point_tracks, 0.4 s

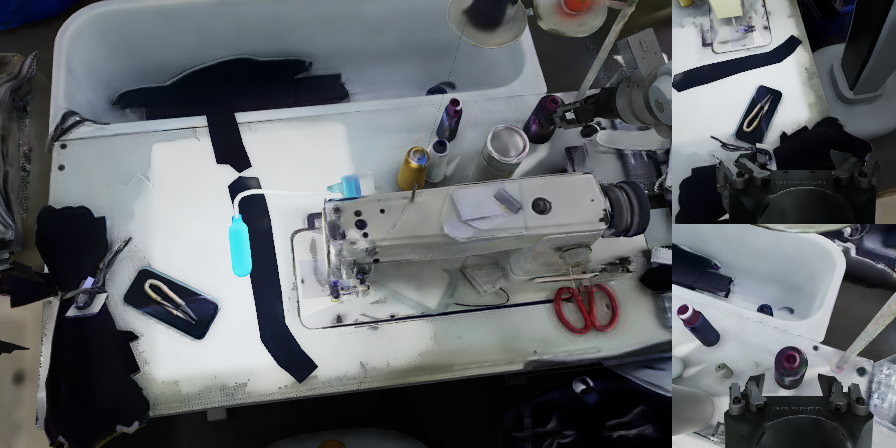R 380 -189 1097, -21 -9 97, 90 -41 16, 65. L -399 120 873, 42 34 84, -7 93 -35, 89. Camera 1075, 0 -35 -94
0: (608.3, 103.8, 0.980)
1: (542.5, 120.2, 1.090)
2: (585.4, 100.7, 1.103)
10: (-47.5, 291.2, 0.772)
11: (25.3, 355.8, 0.854)
12: (44.0, 275.0, 0.892)

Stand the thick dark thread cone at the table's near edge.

0: (590.3, 106.0, 1.026)
1: (530.0, 121.2, 1.136)
2: (569.6, 103.3, 1.149)
10: (-47.6, 291.1, 0.772)
11: (25.2, 355.9, 0.854)
12: (44.0, 274.9, 0.892)
